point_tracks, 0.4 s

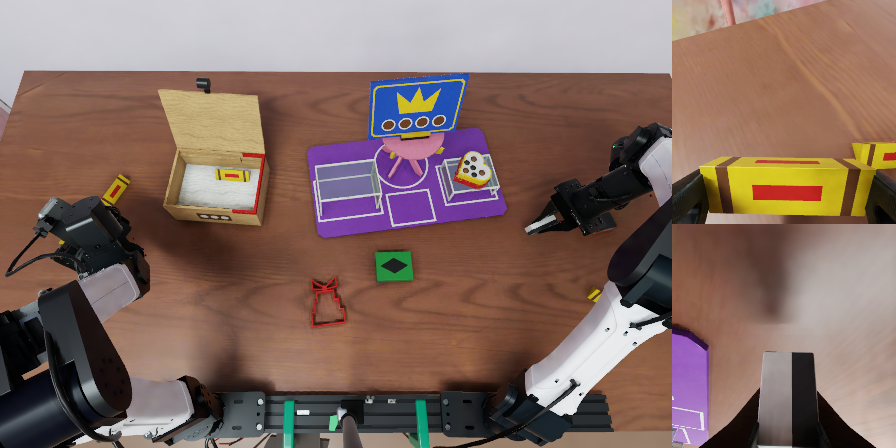R 410 2 792, -42 42 81, 41 88 -24, 17. L -474 12 735, -77 -23 60, 48 -82 30, 71. Camera 793, 1 -35 -94
0: (600.1, 196.3, 0.695)
1: (537.5, 216.5, 0.796)
2: (547.5, 233.1, 0.787)
10: (106.8, 248.0, 0.663)
11: (95.7, 210.6, 0.748)
12: (62.2, 251.6, 0.721)

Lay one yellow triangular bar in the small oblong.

0: (594.9, 201.8, 0.688)
1: (538.4, 222.3, 0.794)
2: (544.5, 230.7, 0.791)
10: (128.8, 252.4, 0.639)
11: (110.3, 221.7, 0.721)
12: (90.6, 244.2, 0.705)
